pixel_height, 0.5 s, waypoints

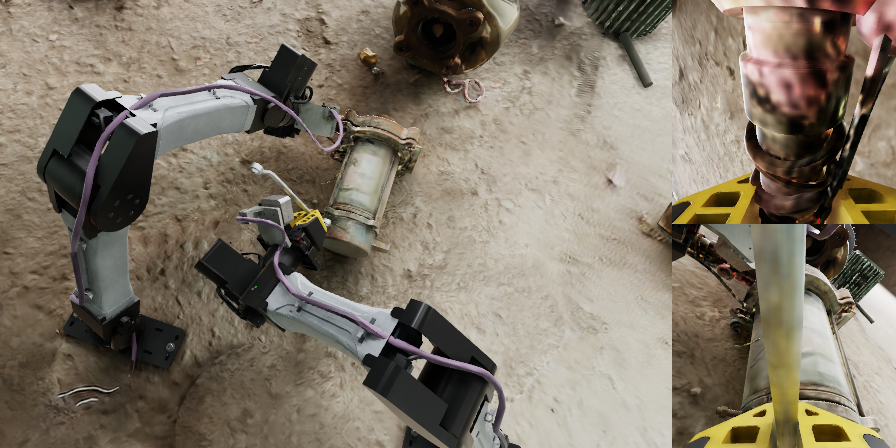R 16 620 280, 48 16 86, 75 -58 -31, 8. L -29 659 536, 18 77 61, -16 63 -76, 27. Camera 747, 8 91 40, 100 -9 0

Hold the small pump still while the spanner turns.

R329218158504498511492 L295110092501501501473
